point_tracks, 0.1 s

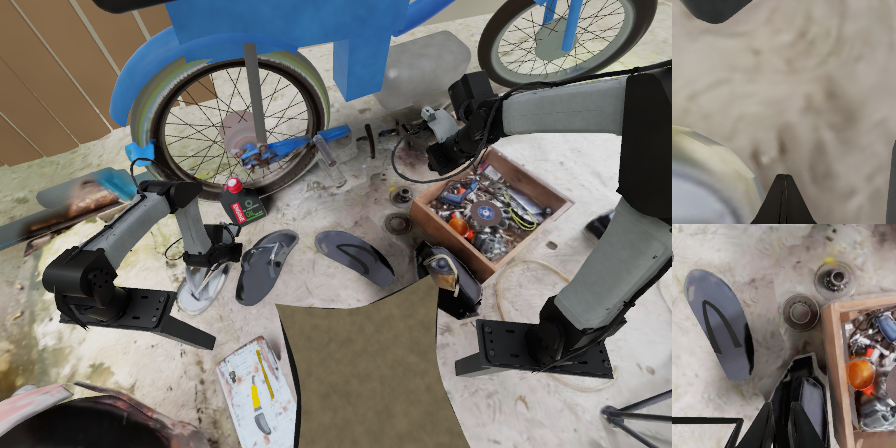R 230 -139 719, -18 14 97, 86 -46 23, 10. L -371 92 1153, 15 -4 99, 98 15 -14, 0. Camera 1042, -4 -50 -87
0: (464.0, 144.4, 0.602)
1: (428.9, 167.3, 0.716)
2: (438.9, 162.0, 0.722)
10: (220.7, 252.8, 1.035)
11: (239.8, 249.0, 1.152)
12: (234.8, 248.2, 1.155)

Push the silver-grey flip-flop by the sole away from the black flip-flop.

0: (439.2, 163.5, 0.671)
1: (411.8, 184.5, 0.783)
2: (417.8, 180.2, 0.789)
10: (211.3, 249.7, 1.038)
11: (231.8, 246.2, 1.155)
12: (226.9, 245.2, 1.158)
